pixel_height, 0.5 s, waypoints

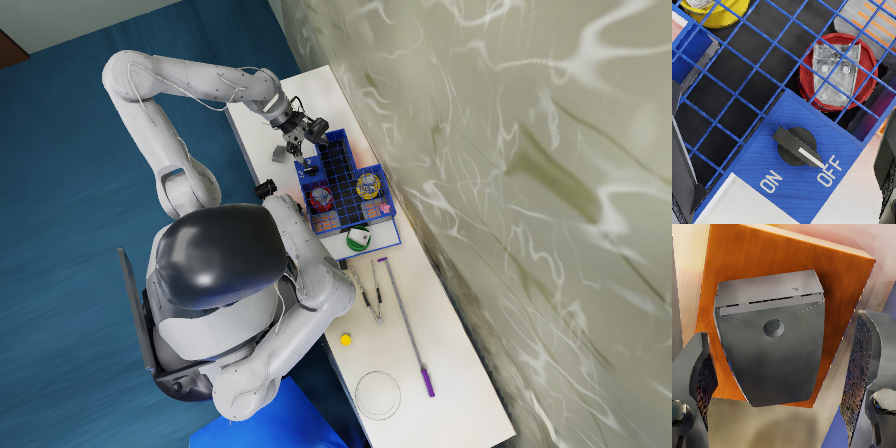R -148 1319 370, 1 97 24, 85 -14 50, 59. L -54 1129 503, 58 68 -45, -61 0 -80, 79. Camera 1360, 1 97 25, 100 -1 0

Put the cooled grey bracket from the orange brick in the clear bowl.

R290216033500500500477 L315155231500500499499
